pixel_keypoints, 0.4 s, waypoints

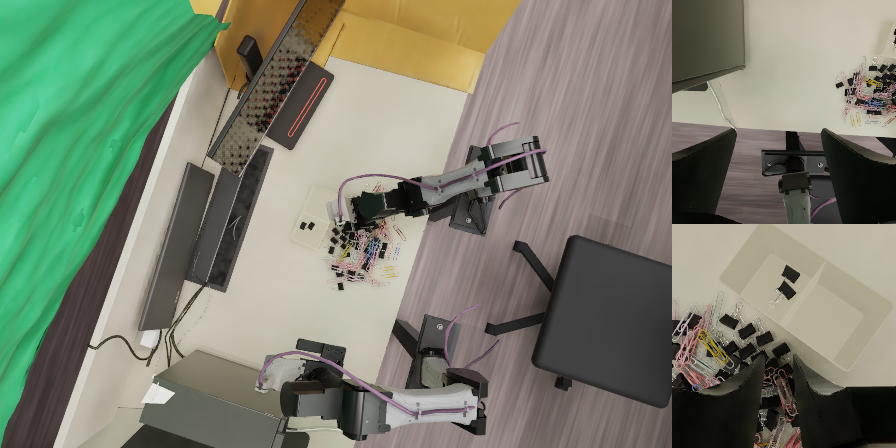R 20 -9 1413, -77 24 59, -22 -97 11, 28. L -41 301 1134, -44 -5 89, 25 -97 6, 87. Camera 1461, 0 -6 -100

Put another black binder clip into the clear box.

R544478505508508505505486505 L507747500487681500474757500
